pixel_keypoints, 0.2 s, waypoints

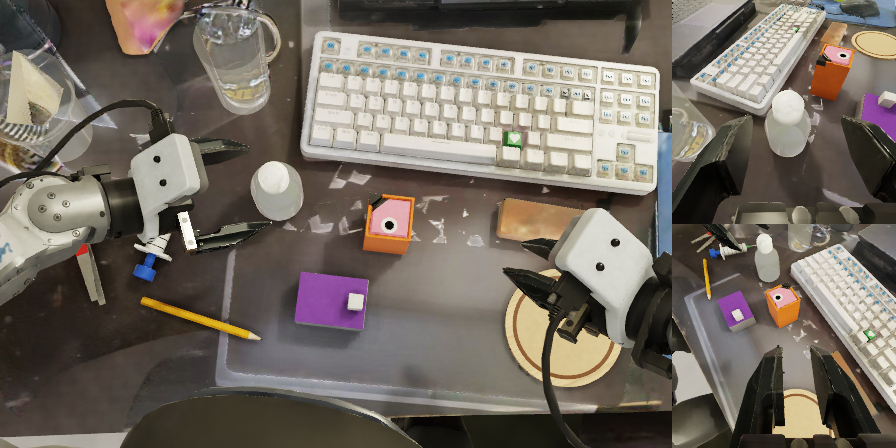R 153 31 594, -64 -28 72, 57 -80 19, 21. L -80 -33 669, 87 -17 47, 30 93 -22, 69. Camera 729, 0 -23 -97

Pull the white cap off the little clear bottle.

R828639500675584501698529499 L268502513413530512383395512
